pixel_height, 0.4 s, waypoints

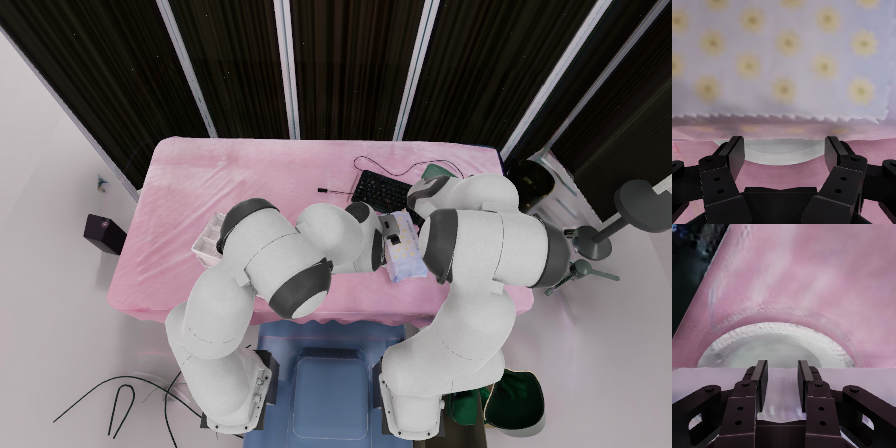R 312 1085 532, -26 97 -2, 24 4 -97, 24. L 172 1101 498, 31 95 11, 25 3 -97, 60. Camera 1159, 2 88 48, 100 -2 0

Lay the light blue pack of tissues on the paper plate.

R417242065498499503499 L383250056500500499499
